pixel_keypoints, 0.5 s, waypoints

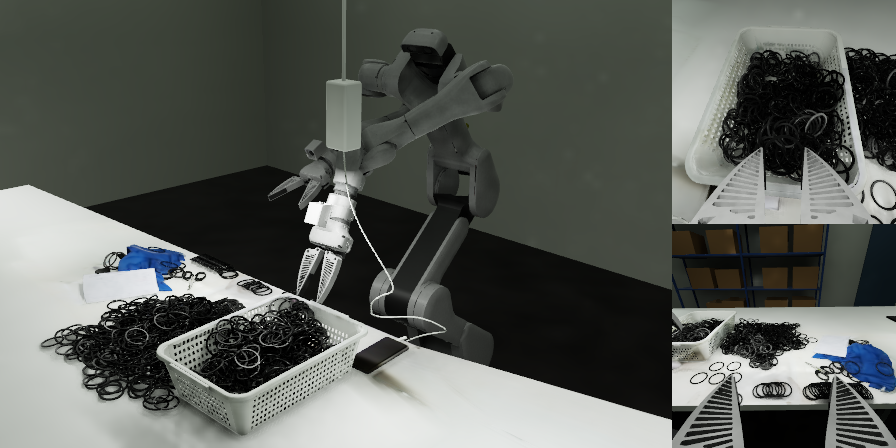R -150 -69 2123, -62 60 -51, -74 -21 64, 119. L -58 162 1651, -31 94 -11, -79 -19 58, 49. Camera 879, 0 -94 -34

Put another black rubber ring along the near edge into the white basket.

L493552477464620468487630472
